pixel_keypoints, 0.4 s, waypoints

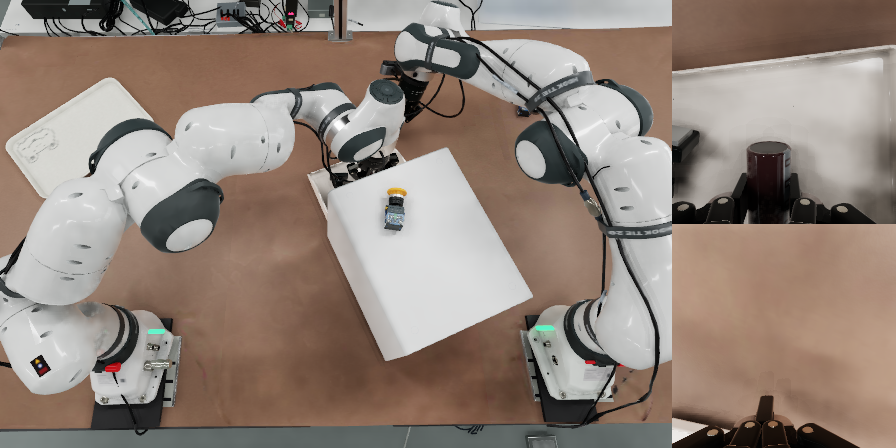R 172 -279 1178, -24 67 70, 89 -14 44, 0. L 95 -124 1099, -1 38 92, 96 -25 11, 31. Camera 1024, -1 -36 -93

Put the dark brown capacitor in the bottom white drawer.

R572305500555360500560360500 L537400508537432506530435510
